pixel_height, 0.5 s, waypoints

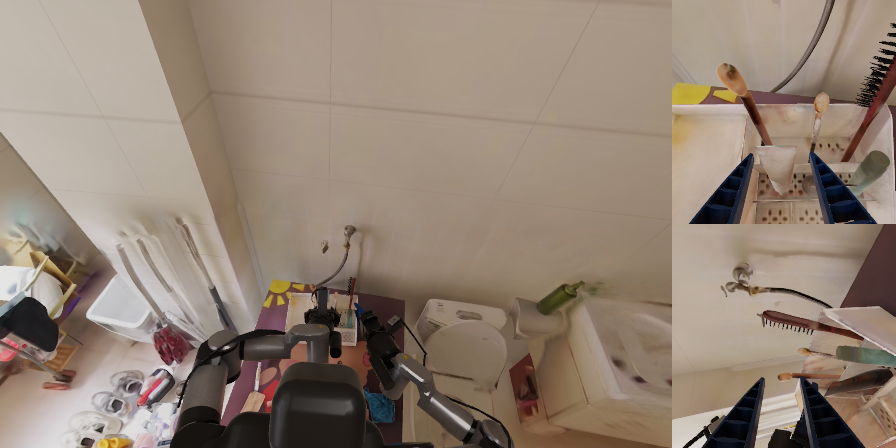R 99 1027 554, -36 27 89, 12 96 -25, 33. L -16 1099 592, 3 61 79, 100 -3 -2, 50. Camera 1229, 2 73 68, 100 -3 0

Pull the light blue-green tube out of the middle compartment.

R355312178509472447501 L321311161484493474507
